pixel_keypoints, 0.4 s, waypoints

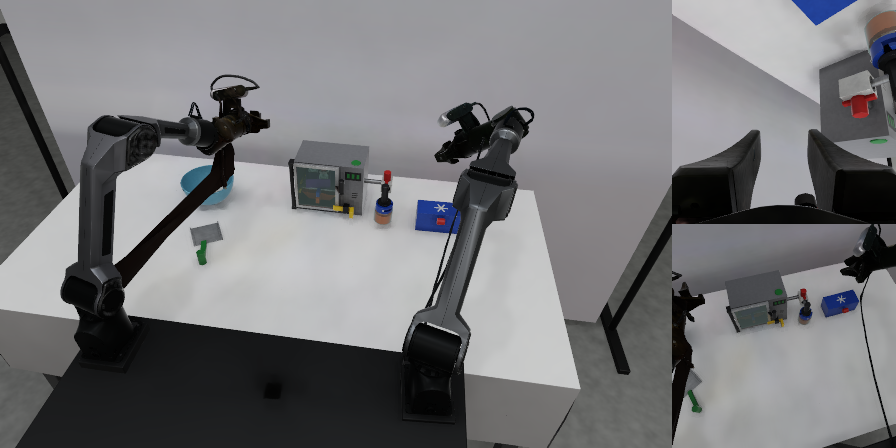R 274 -177 1233, -42 14 89, -78 44 -44, 33. L -221 -280 1279, 20 -38 90, -98 -9 18, 33. Camera 888, 0 -76 -65

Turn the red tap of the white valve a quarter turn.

done
